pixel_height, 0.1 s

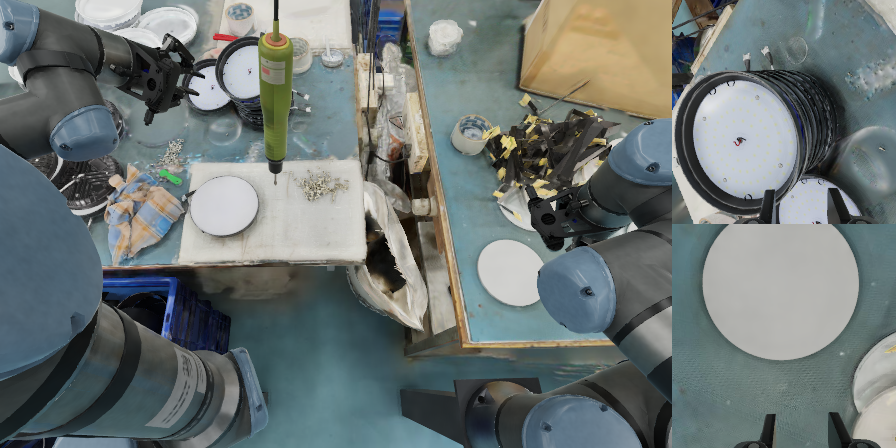R 443 585 238, 30 95 6, -18 0 98, 34. L -279 517 548, 37 76 54, -46 65 -60, 34. Camera 718, 1 91 41, 100 -1 0

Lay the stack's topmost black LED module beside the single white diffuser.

R568240131499498500501 L203082185504516507501
